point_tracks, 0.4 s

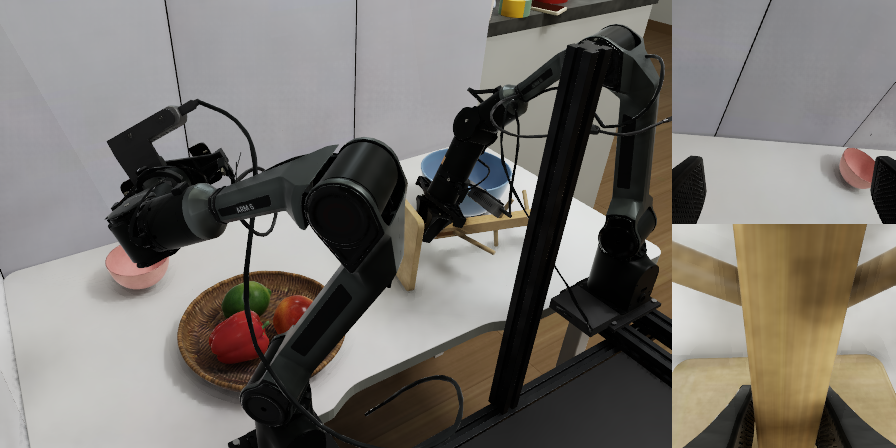R 171 15 1140, -36 84 41, 31 52 -80, 27. L -224 -80 836, -8 -38 92, 89 -44 -10, 78. Camera 733, 0 -83 -56
0: (451.5, 177.8, 1.091)
1: (419.1, 225.5, 1.159)
2: (429.4, 238.2, 1.122)
10: (162.5, 196.2, 0.725)
11: (208.4, 152.4, 0.831)
12: (148.7, 183.3, 0.841)

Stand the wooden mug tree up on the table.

0: (447.3, 146.8, 1.035)
1: (407.5, 195.3, 1.097)
2: (413.0, 202.1, 1.085)
10: (162.5, 196.2, 0.726)
11: (208.4, 152.4, 0.831)
12: (148.7, 183.4, 0.841)
